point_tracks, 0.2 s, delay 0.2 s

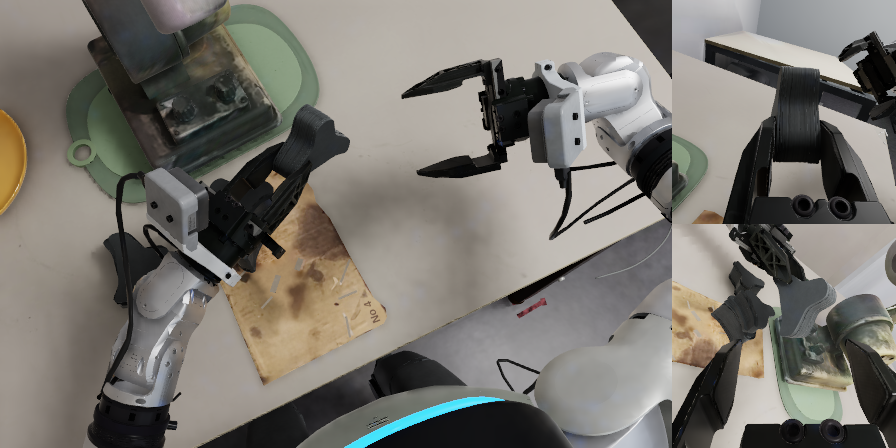R 79 -84 533, -97 23 9, -24 -89 -39, 69. L -42 -59 540, 64 -75 13, 74 57 -35, 28. Camera 681, 0 -32 -95
0: (551.1, 101.5, 0.522)
1: (429.6, 177.4, 0.550)
2: (411.7, 86.0, 0.516)
10: (204.9, 258.1, 0.525)
11: (309.6, 174.5, 0.531)
12: (273.1, 147.2, 0.548)

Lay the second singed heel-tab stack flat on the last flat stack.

0: (551.0, 101.5, 0.522)
1: (429.7, 178.2, 0.551)
2: (411.5, 85.2, 0.516)
10: (164.0, 329.5, 0.518)
11: (250.7, 231.2, 0.558)
12: (234.5, 218.0, 0.550)
